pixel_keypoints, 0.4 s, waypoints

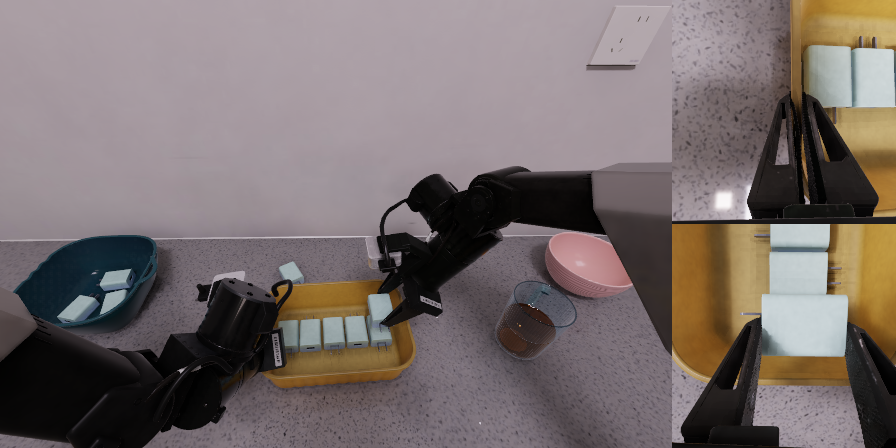R 81 127 475, -55 67 50, -6 -64 77, 47. L -115 175 454, 7 13 99, 98 -17 -4, 7. Camera 489, 0 -77 -64

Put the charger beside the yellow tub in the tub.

R604554506552630543549613469 L392711500432669500419674500
